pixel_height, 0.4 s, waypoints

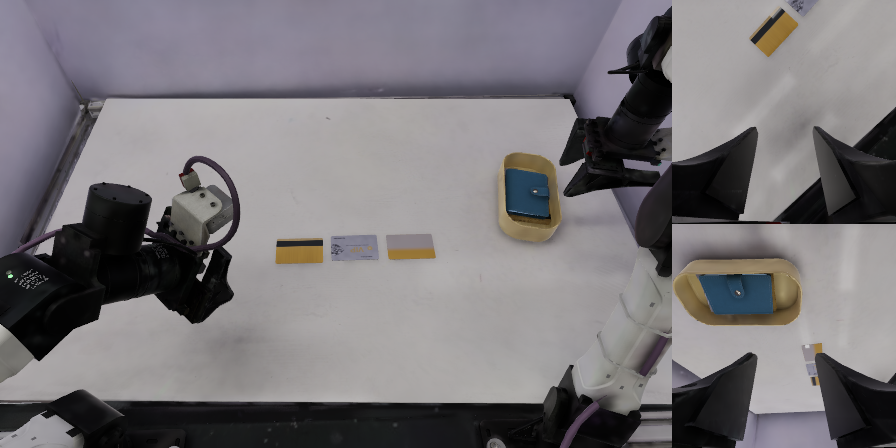R 378 543 498, -1 100 0, -18 0 -98, 60. L -169 553 315, 51 66 55, 73 0 -68, 60. Camera 705, 0 80 59, 100 0 0

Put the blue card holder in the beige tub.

R572176159499500500501 L213279151500500500501
